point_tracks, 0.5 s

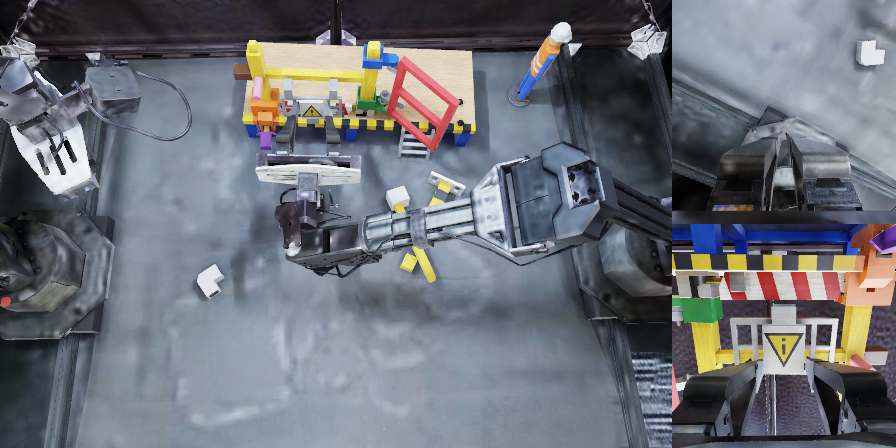R -37 -170 735, 2 -94 33, -100 -2 1, 35. L -320 -64 624, 1 31 95, 51 82 -27, 2. Camera 787, 0 -31 -95
0: (307.8, 184.4, 0.695)
1: (329.6, 111.8, 0.735)
2: (292.9, 111.0, 0.735)
10: (30.0, 127.6, 0.510)
11: (89.6, 181.2, 0.622)
12: (83.2, 167.6, 0.627)

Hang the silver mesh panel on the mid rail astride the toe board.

0: (306.8, 180.0, 0.688)
1: (316.8, 106.0, 0.726)
2: (303.4, 105.6, 0.726)
10: (29.7, 127.7, 0.510)
11: (89.4, 180.9, 0.621)
12: (83.3, 167.9, 0.627)
